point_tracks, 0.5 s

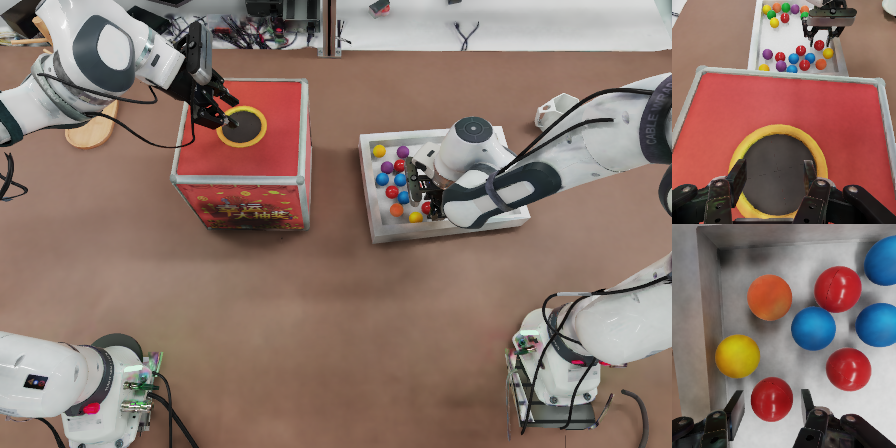R 256 -47 1085, -2 38 92, -9 -92 38, 50. L -220 -235 849, 56 26 79, 10 92 -38, 52. Camera 1027, 2 -38 -92
0: (441.9, 185.7, 0.974)
1: (432.5, 218.4, 1.072)
2: (427.9, 195.0, 1.098)
10: (184.0, 83.1, 0.754)
11: (232.5, 127.5, 0.835)
12: (232.4, 100.1, 0.862)

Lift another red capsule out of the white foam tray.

0: (441.7, 186.0, 0.972)
1: (432.3, 218.5, 1.070)
2: (427.6, 195.3, 1.096)
10: (184.1, 83.1, 0.754)
11: (232.5, 127.6, 0.835)
12: (232.4, 100.0, 0.862)
